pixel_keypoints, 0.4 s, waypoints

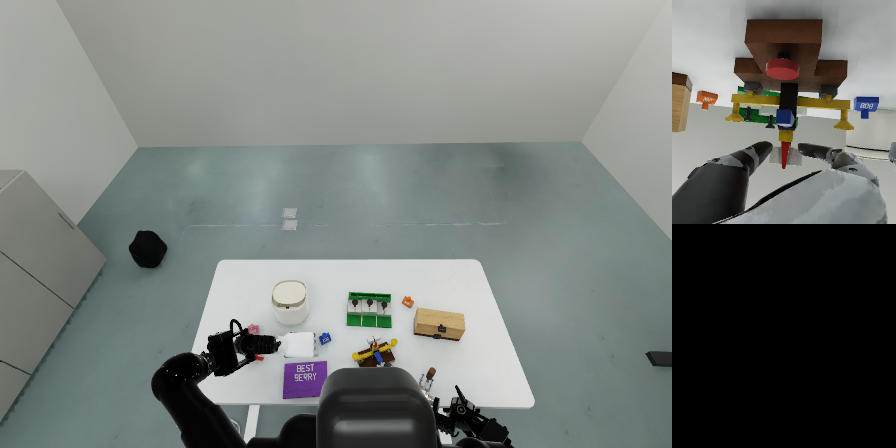R 151 457 1032, -16 -29 94, -97 25 -8, 23, tips -25 136 200, -32 176 214, -39 127 163, -60 130 156, -81 134 150. L -112 462 1118, 3 68 73, 100 -7 2, 58, tips 28 104 189, 28 195 198, 37 127 148, 58 132 141, 79 136 135. Camera 1126, -3 -68 -73

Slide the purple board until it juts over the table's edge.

R558754500553706500539714500t500500500i500499500 L464679512481698511456701511t500500500i500499500
